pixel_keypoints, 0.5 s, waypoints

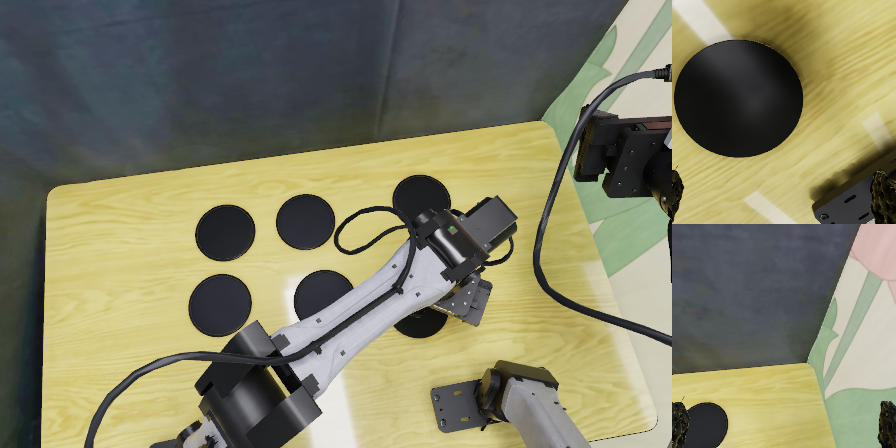R 296 -107 447, 7 -66 75, 99 -3 -12, 93. L 158 114 710, 18 39 90, 89 33 -32, 93. Camera 824, 0 -34 -94

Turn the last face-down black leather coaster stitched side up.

R858448500736343501859334500 L620597565634641578567597546
